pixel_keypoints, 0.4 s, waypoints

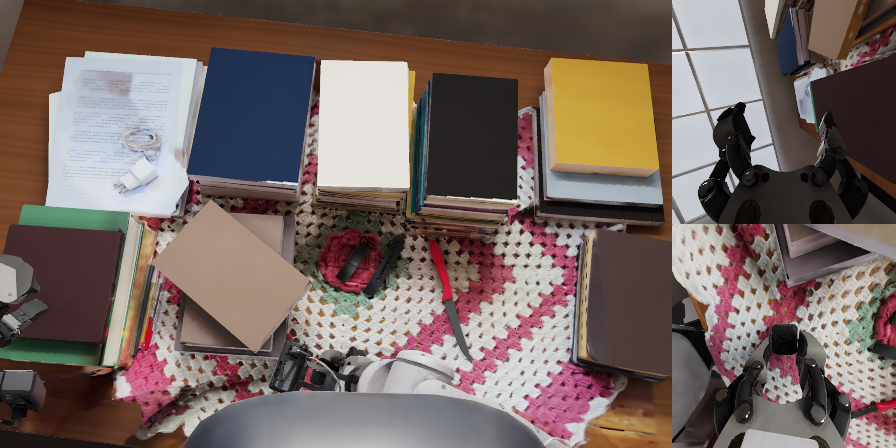R -12 235 932, -44 12 89, 34 -90 28, 34. L -372 78 746, 59 -60 54, -21 53 82, 95. Camera 1001, 0 -29 -96

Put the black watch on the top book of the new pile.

R531742484489747487498707484 L125698501211624503191560498
